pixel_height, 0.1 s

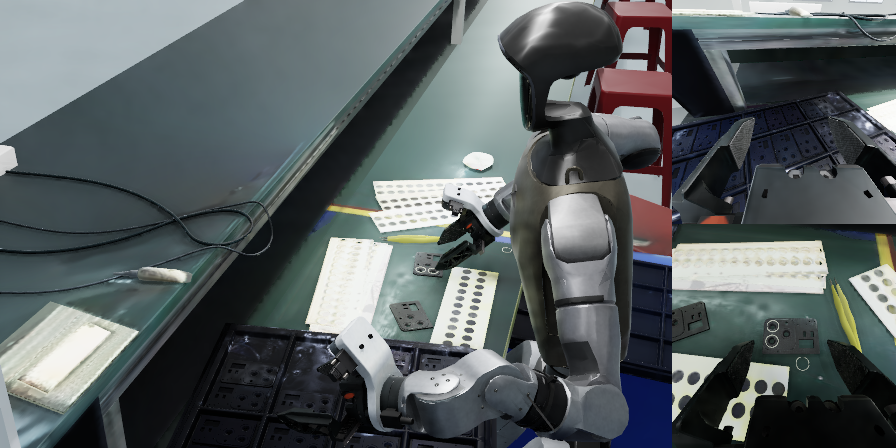R 180 737 1222, -71 69 11, 16 1 99, 82. L -33 613 724, -83 31 46, 48 -1 88, 82. Camera 764, 0 49 87, 100 0 0

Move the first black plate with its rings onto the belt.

R442255023501500500501 L306389152
